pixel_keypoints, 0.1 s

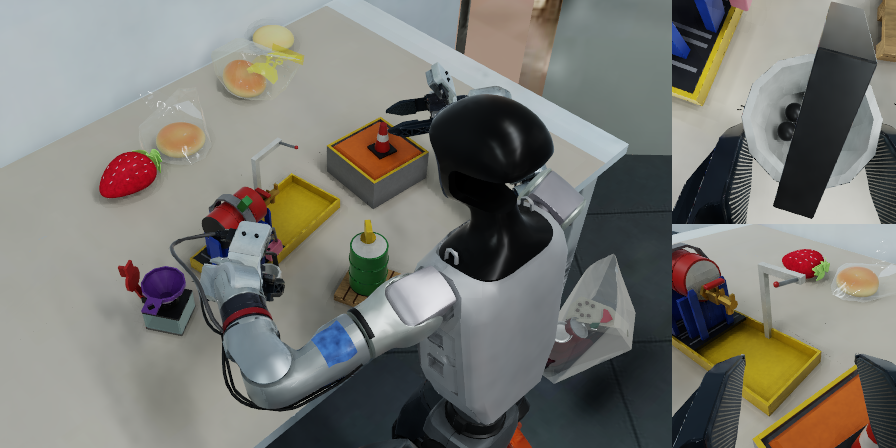R 99 -179 1443, -99 14 9, -3 -70 71, 50. L -108 94 1295, 31 9 95, 94 14 -32, 44. Camera 1089, 0 -70 -72

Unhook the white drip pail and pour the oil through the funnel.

R626330500 L369597480417597487384591481
